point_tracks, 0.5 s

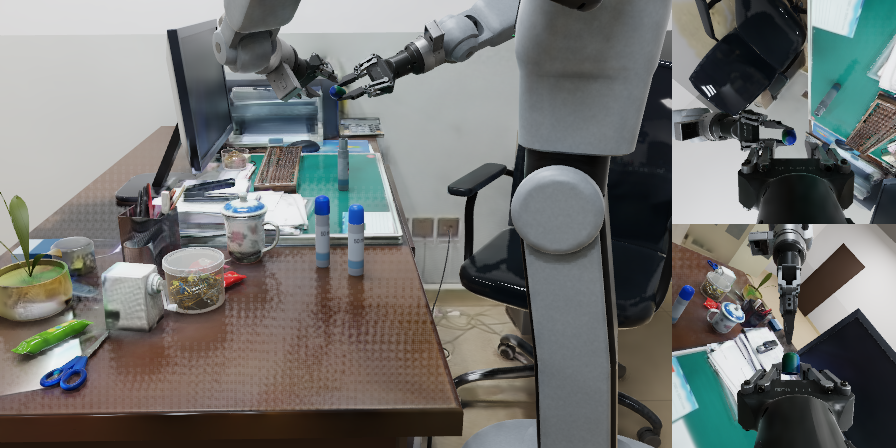R 6 -281 1418, -89 43 -15, -45 -84 29, 27. L -19 -281 1370, 44 7 89, -78 53 34, 46. Camera 488, -1 -94 -34
0: (388.4, 70.5, 1.436)
1: (343.9, 101.1, 1.412)
2: (333.9, 83.9, 1.425)
10: (298.1, 71.7, 1.263)
11: (314.6, 97.4, 1.382)
12: (339.3, 78.3, 1.359)

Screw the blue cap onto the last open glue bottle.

0: (388.3, 71.2, 1.433)
1: (340.9, 97.0, 1.411)
2: (336.6, 89.6, 1.417)
10: (298.0, 71.6, 1.263)
11: (314.5, 97.4, 1.381)
12: (339.3, 78.2, 1.359)
